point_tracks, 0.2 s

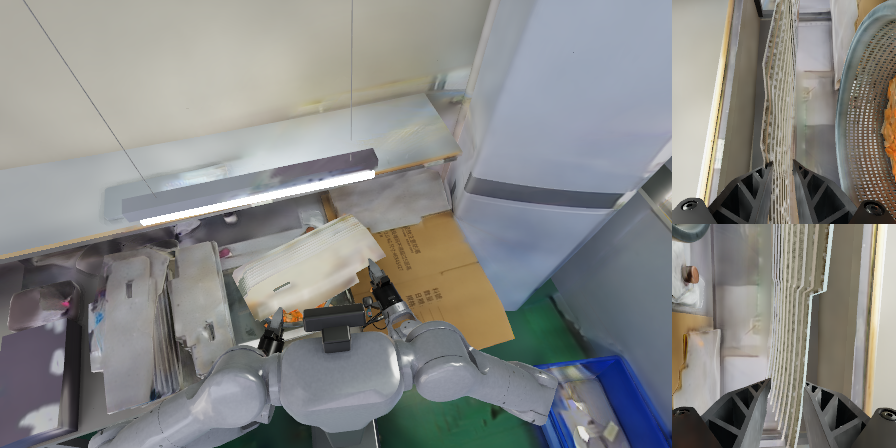R 102 117 1226, -40 -81 43, 1 -47 -88, 18. L -160 239 1147, 19 -86 47, 1 49 87, 13. Camera 1273, -3 -54 -84
0: (387.8, 298.4, 1.175)
1: (369.4, 265.3, 1.243)
2: (370.4, 260.5, 1.210)
10: (267.6, 351.7, 1.090)
11: (279.9, 310.6, 1.162)
12: (278.4, 307.1, 1.133)

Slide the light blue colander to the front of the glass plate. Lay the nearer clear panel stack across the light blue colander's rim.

0: (383.8, 301.3, 1.174)
1: (365.5, 267.1, 1.233)
2: (366.0, 264.5, 1.216)
10: (263.3, 355.6, 1.086)
11: (275.4, 313.4, 1.152)
12: (274.5, 311.3, 1.135)
